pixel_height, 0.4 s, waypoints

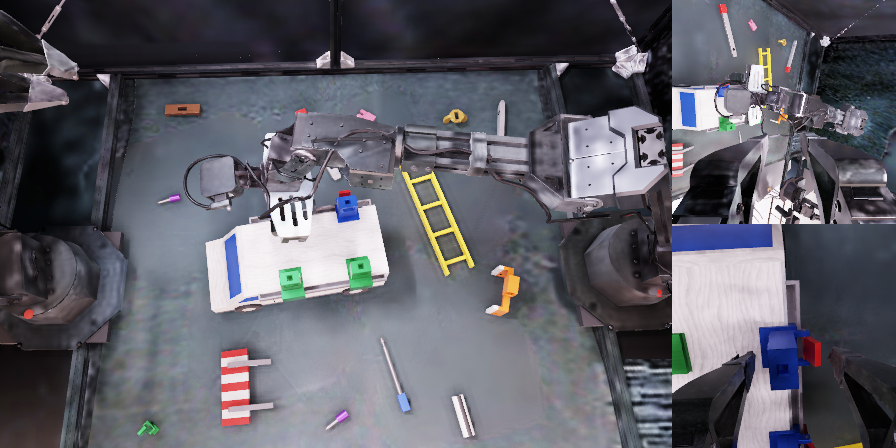R -73 690 265, -25 97 -1, -15 -2 99, 53. L -230 347 250, 70 66 29, 63 -75 18, 27. Camera 822, 1 94 34, 100 -1 0

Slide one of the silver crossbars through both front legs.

R288203169500500500501 L058081475500500500501
